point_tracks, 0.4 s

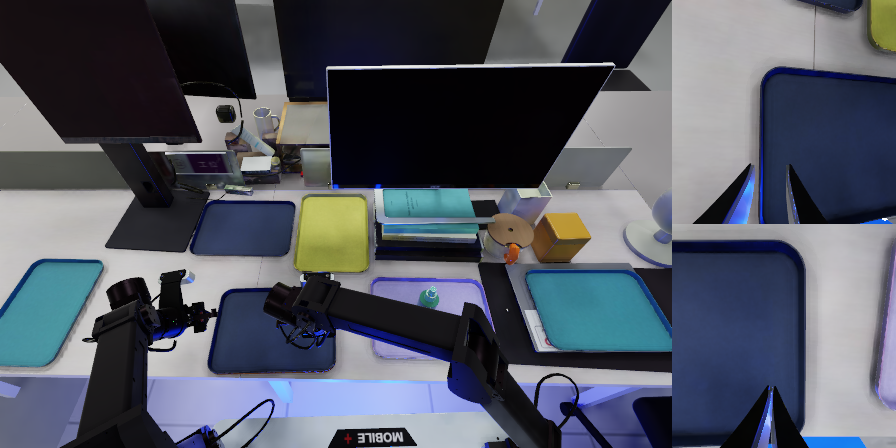R -35 230 772, 3 35 93, 100 -3 -2, 0. L -303 209 767, 24 13 96, 96 -20 -22, 23. Camera 826, -2 -62 -78
0: (316.2, 320.6, 0.659)
1: (316.3, 325.3, 0.772)
2: (325.1, 325.1, 0.771)
10: (163.3, 324.4, 0.652)
11: (210.5, 314.9, 0.762)
12: (194.0, 317.6, 0.772)

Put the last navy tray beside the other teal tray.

0: (316.1, 320.5, 0.659)
1: (316.2, 325.2, 0.772)
2: (325.0, 325.0, 0.771)
10: (175.7, 335.9, 0.698)
11: (218.7, 325.4, 0.808)
12: (202.9, 327.9, 0.817)
